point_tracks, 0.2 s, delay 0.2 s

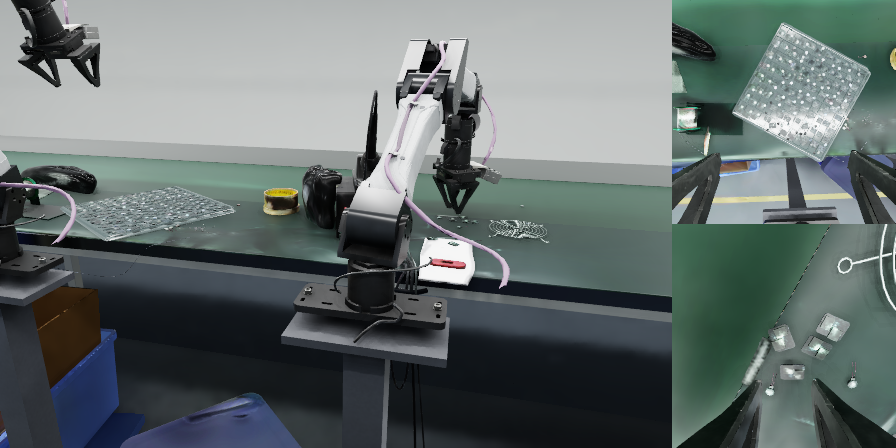R 262 -42 1077, 3 93 36, 26 34 -90, 34. L -524 -288 972, 13 70 70, 97 7 -25, 90. Camera 337, 0 -95 -32
0: (457.1, 152.0, 1.034)
1: (448.2, 201.5, 1.101)
2: (459.8, 208.9, 1.053)
10: (41.6, 20.8, 0.888)
11: (97.9, 80.3, 0.958)
12: (52.5, 80.6, 0.985)

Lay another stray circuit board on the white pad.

0: (455.4, 161.2, 1.041)
1: (446.2, 211.2, 1.104)
2: (458.2, 218.1, 1.054)
